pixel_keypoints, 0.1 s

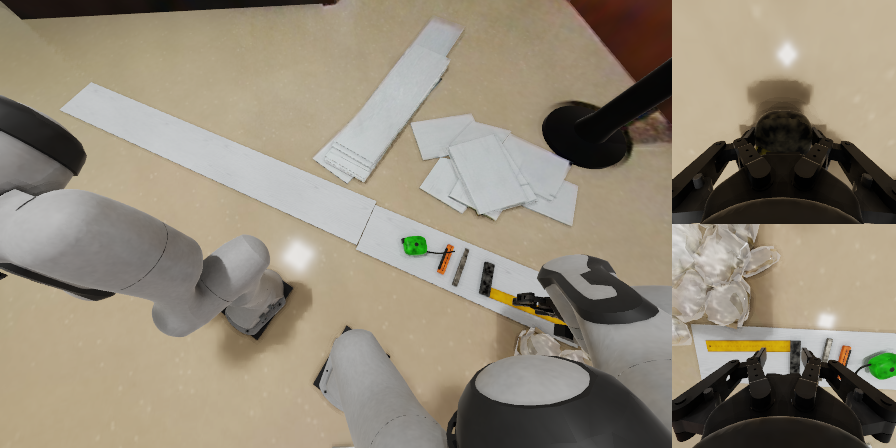R 553 236 621, 0 32 95, -93 -36 13, 55. L -628 154 806, 3 46 89, 98 -19 6, 80. Camera 830, 0 -33 -94

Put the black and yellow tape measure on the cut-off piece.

R734625500707632499677614500 L300534447338550453320555456
